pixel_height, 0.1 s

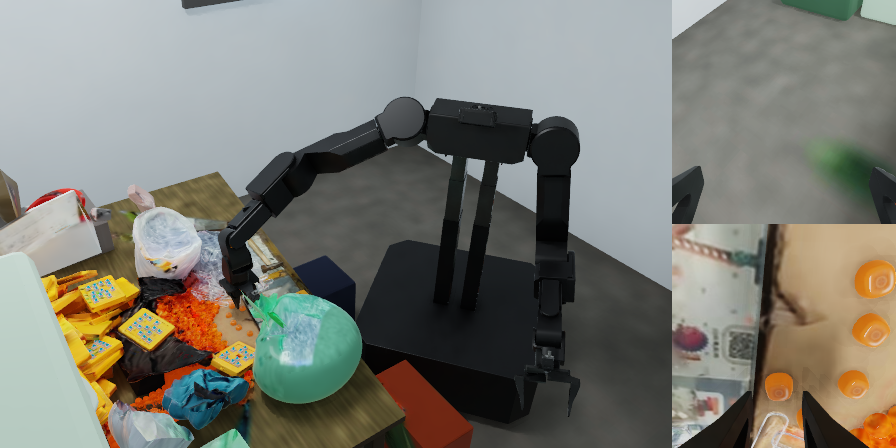R -281 1192 1326, 0 100 1, -82 0 -58, 30. L 493 1144 905, -18 55 -82, -94 15 31, 99. Base. Camera 1222, 0 56 83, 100 0 0

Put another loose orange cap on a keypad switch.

R242303030499500500501 L545408078500500500500 B500500500
